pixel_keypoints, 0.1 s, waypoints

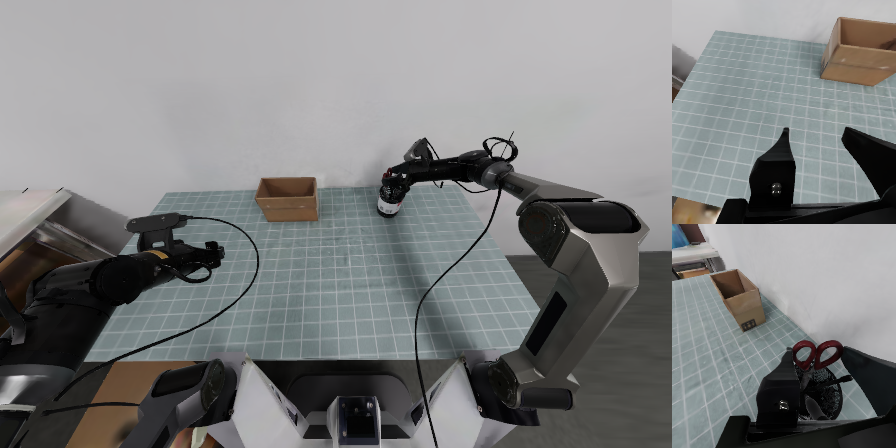R 178 -158 626, -71 -7 70, 56 -66 50, 64. L -306 69 441, -12 0 99, 98 -15 12, 69. Camera 564, -2 -61 -79

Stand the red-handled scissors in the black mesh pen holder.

R592420498546440482559413506 L328562501390540501346551500
